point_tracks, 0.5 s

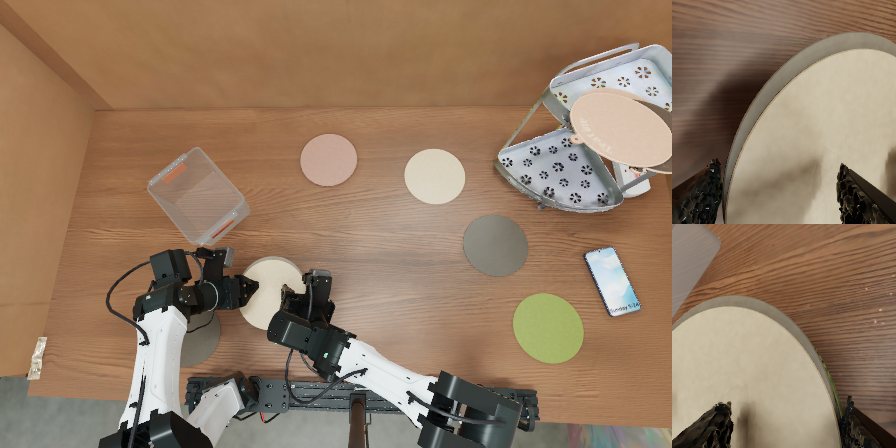R -87 154 852, -32 -41 85, 90 15 41, 51. L -209 145 855, 49 -3 87, 87 -11 -49, 55. Camera 945, -6 -27 -96
0: (312.1, 324.8, 0.749)
1: (283.2, 290.2, 0.837)
2: (312.5, 292.5, 0.866)
10: (203.3, 297.5, 0.750)
11: (257.5, 286.5, 0.837)
12: (233.1, 287.4, 0.873)

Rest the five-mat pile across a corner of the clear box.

0: (301.5, 323.7, 0.706)
1: (266.6, 288.4, 0.785)
2: (296.7, 289.9, 0.821)
10: (196.4, 292.5, 0.719)
11: (256.2, 280.2, 0.795)
12: (233.7, 279.3, 0.838)
